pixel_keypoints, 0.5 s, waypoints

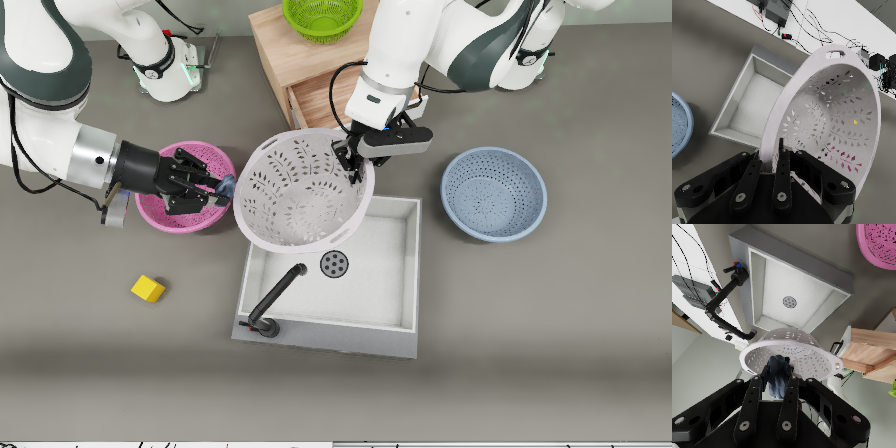R -203 -55 708, 83 23 51, -15 -79 60, 33. L 41 -94 779, -19 62 77, -92 16 -35, 15. Camera 1026, -4 -34 -94

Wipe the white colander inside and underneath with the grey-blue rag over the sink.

R288452501362469447364454419 L577367444527428433536431434
